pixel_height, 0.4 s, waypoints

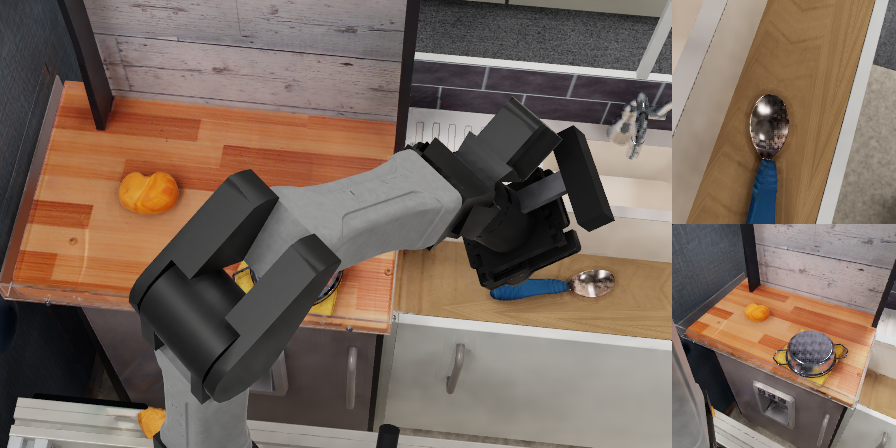R 177 1000 446, 57 81 10, 19 -2 -98, 33. Camera 1128, 0 90 44, 100 0 0

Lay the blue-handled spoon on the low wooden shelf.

R513259146501498500501
